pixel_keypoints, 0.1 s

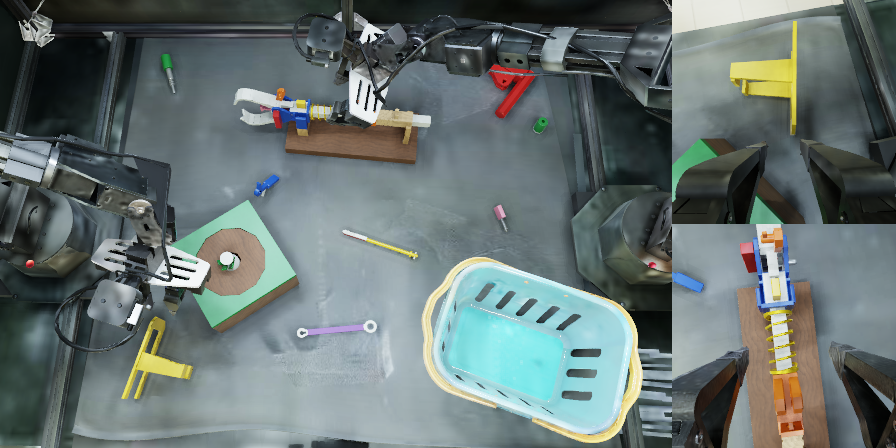R -2 -199 864, -54 16 82, 18 -94 30, 61. L -256 121 789, -14 72 68, -97 -24 5, 28. Camera 862, -2 -32 -95

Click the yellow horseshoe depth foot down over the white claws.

R544271500494350499504281501 L318541505306618502340632503
